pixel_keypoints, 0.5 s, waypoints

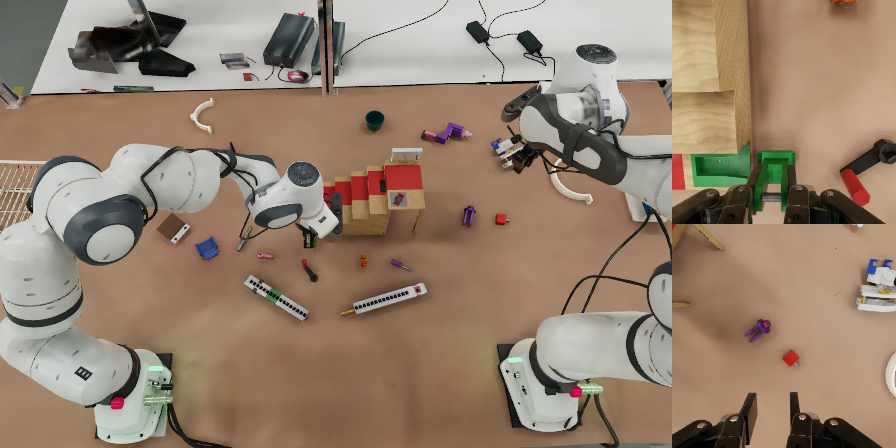R 471 -148 1095, 1 45 89, 79 -55 27, 31. L -76 40 1273, -1 44 90, 2 90 -44, 24. Camera 1206, -1 -44 -90

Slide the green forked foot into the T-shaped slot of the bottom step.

R705367500680419501691406499 L473489503475521507475512499
